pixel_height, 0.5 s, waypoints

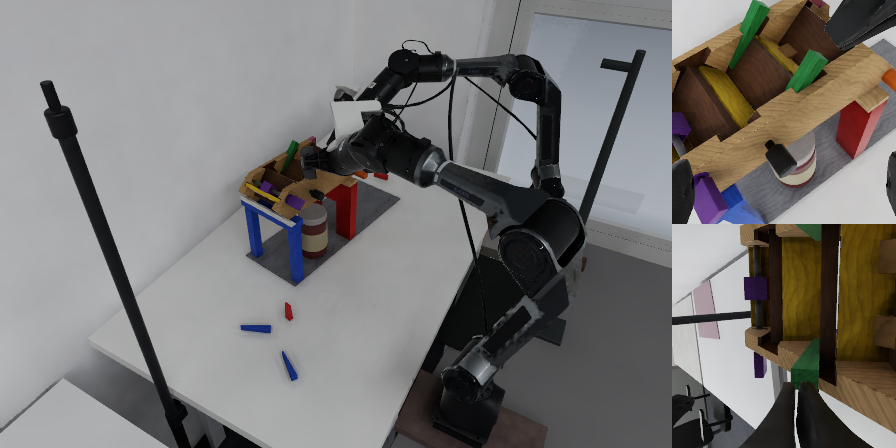R -1 497 885, -66 51 -56, 33 86 39, 0. L -8 471 757, -30 62 73, 95 9 31, 88. Camera 775, 0 63 78, 100 0 0

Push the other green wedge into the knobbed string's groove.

R333144274502501501500 L331165304500500500501
